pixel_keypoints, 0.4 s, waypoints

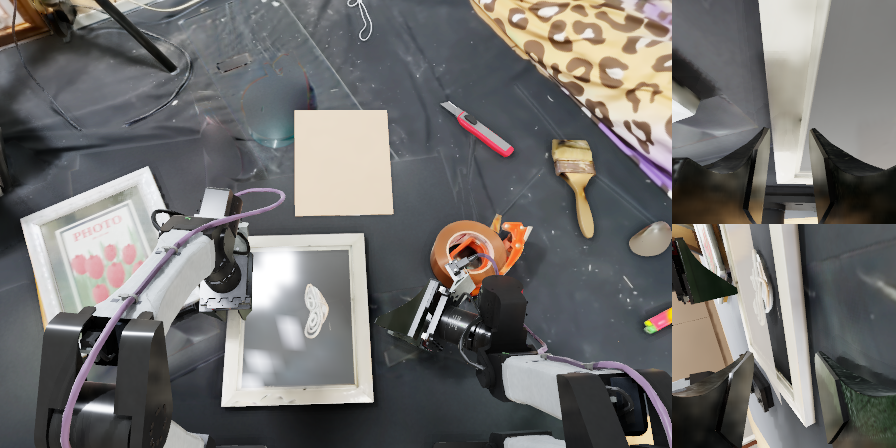R 94 171 780, -79 -21 58, 44 46 77, 51. L -181 156 803, 0 43 90, 100 -3 2, 32. Camera 827, 0 -40 -91

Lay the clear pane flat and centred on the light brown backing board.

R619683494547635490559650488 L380597477409626482383627481
